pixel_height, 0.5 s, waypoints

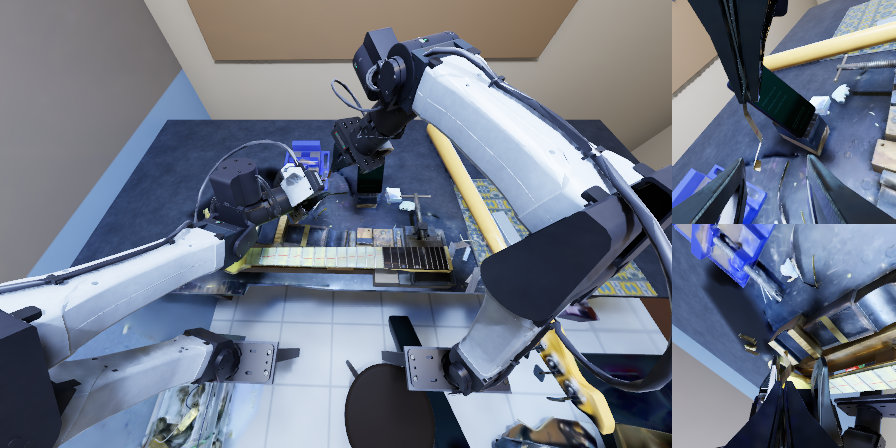R -4 339 335, -54 83 14, 49 44 -75, 3. L -43 383 319, 75 27 60, 47 41 -78, 40. Camera 570, -2 87 50, 100 2 0

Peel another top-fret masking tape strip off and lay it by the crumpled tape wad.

R337167231500500500497 L326177195504498499481
